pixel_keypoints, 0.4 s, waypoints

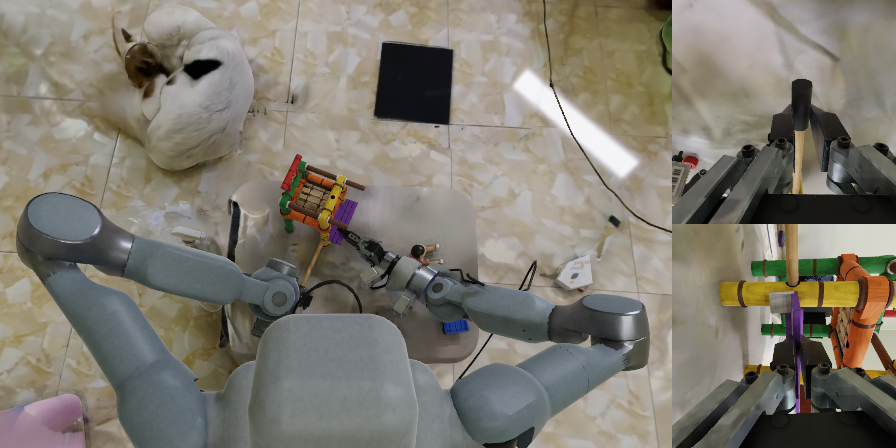R 12 17 1299, -80 -52 30, -9 -39 -92, 5. L -85 157 1246, 10 11 99, -92 -36 14, 13. Camera 1285, 0 -35 -94

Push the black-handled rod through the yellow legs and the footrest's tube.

R546552501505513498505509503 L457593503462591502470596504
